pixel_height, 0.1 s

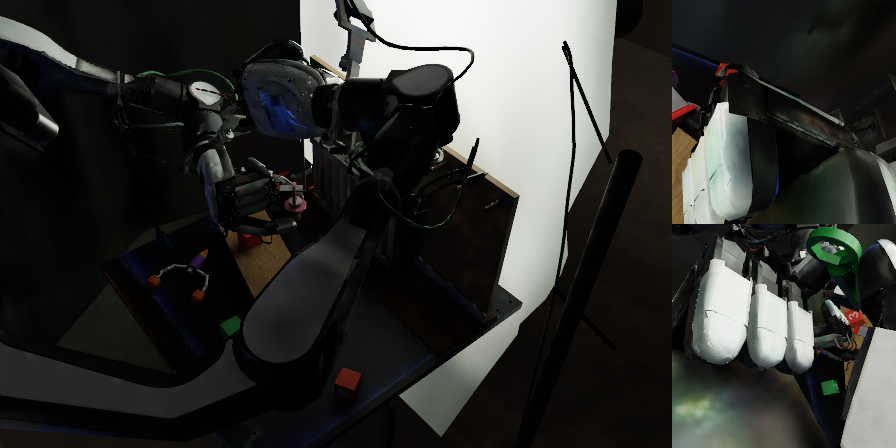R -46 406 727, 0 62 79, 100 1 -2, 14, tips 38 91 63, 38 50 69, 24 73 2, 39 70 -12, 51 69 -27. L -69 621 725, 85 52 -9, -11 0 -99, 39, tips 10 -107 88, 10 -42 89, 14 -77 23, 30 -77 13, 48 -76 3. Camera 775, 0 67 75, 100 0 0

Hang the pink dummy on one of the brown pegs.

R300081369500500500486t500500500 L296214149500500500497
